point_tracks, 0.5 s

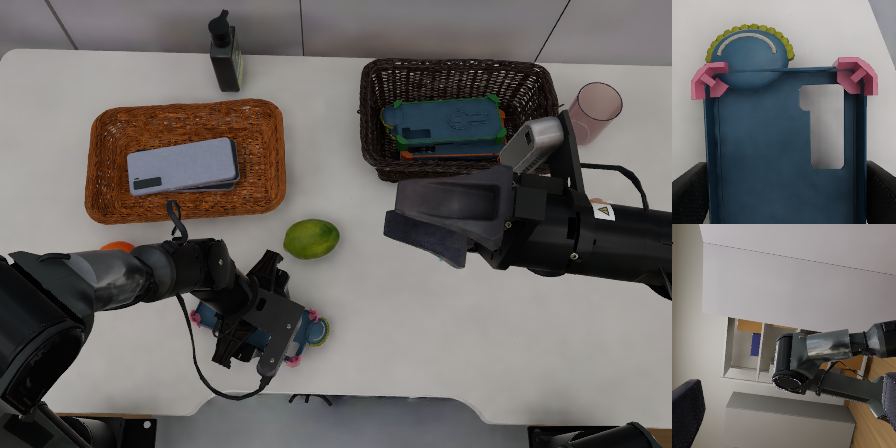R 53 -9 466, -99 -14 2, 0 18 98, 99. L -95 142 877, 28 44 86, -41 86 -31, 80. Camera 907, 1 -35 -94
0: (563.0, 234.1, 0.464)
1: (415.6, 194.6, 0.408)
2: (397.4, 225.6, 0.525)
10: (233.7, 295.4, 0.774)
11: (253.6, 356.1, 0.862)
12: (284.3, 292.4, 0.892)

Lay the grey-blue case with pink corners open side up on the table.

0: (563.1, 234.0, 0.463)
1: (415.7, 194.1, 0.407)
2: (397.3, 225.6, 0.525)
10: (234.2, 300.5, 0.793)
11: (258.8, 345.9, 0.888)
12: (276.6, 309.2, 0.906)
